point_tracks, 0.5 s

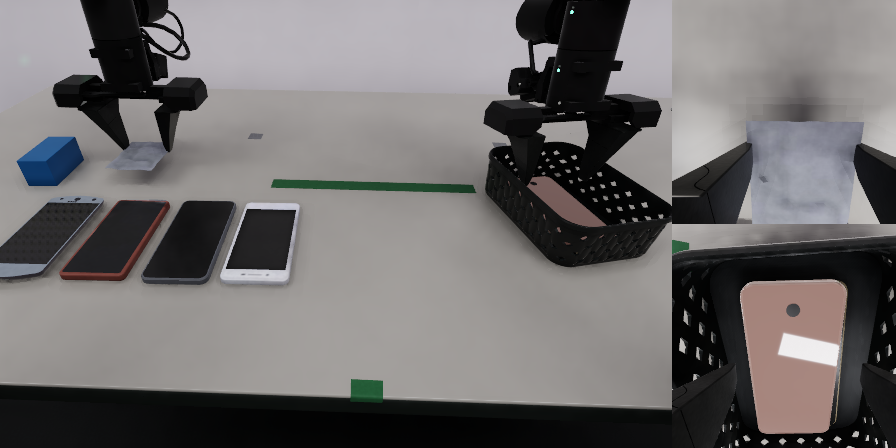R 276 -63 513, 2 88 47, 99 -8 11, 79. L -276 -117 596, -1 81 58, 100 3 -2, 62. Camera 302, 1 -81 -59
0: (581.9, 72.4, 0.456)
1: (519.5, 176.7, 0.507)
2: (593.1, 171.2, 0.518)
10: (121.9, 56.6, 0.526)
11: (173.9, 144.2, 0.595)
12: (118.0, 142.6, 0.597)

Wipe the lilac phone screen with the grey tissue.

0: (581.8, 72.4, 0.456)
1: (519.2, 176.7, 0.507)
2: (593.5, 171.2, 0.518)
10: (148.4, 57.8, 0.472)
11: (201.1, 153.0, 0.544)
12: (143.0, 151.2, 0.545)
